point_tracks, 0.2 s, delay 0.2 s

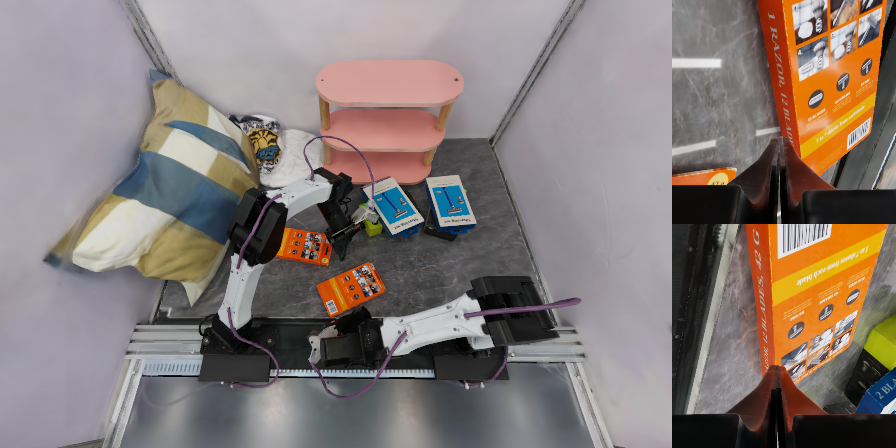R 58 233 781, -22 -9 97, -35 -92 -16, 0. L 21 93 864, 46 80 38, 19 33 -92, 0. Camera 855, -3 -50 -87
0: (372.7, 330.3, 0.664)
1: (358.7, 313.8, 0.782)
2: (356.2, 307.3, 0.779)
10: (323.9, 222.9, 0.818)
11: (343.6, 256.7, 0.855)
12: (342.2, 253.8, 0.874)

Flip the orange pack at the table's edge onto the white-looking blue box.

0: (373.8, 330.9, 0.666)
1: (359.9, 315.4, 0.785)
2: (357.2, 308.9, 0.782)
10: (323.3, 222.0, 0.812)
11: (343.2, 256.5, 0.846)
12: (341.9, 253.7, 0.865)
